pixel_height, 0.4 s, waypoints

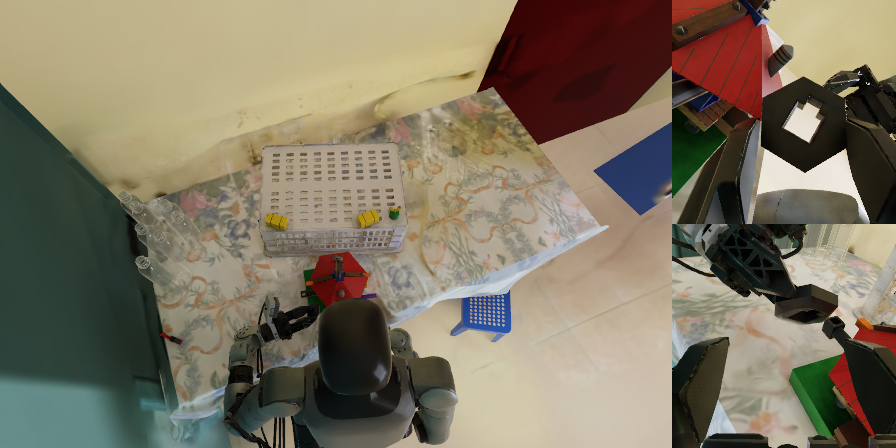R -3 1023 202, -93 23 28, 26 -11 96, 64. L -64 1031 228, 92 2 40, 30 -69 -66, 46. Camera 1163, 0 90 43, 100 0 0

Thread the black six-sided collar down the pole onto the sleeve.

R334324140500500500501 L311319128500502499454
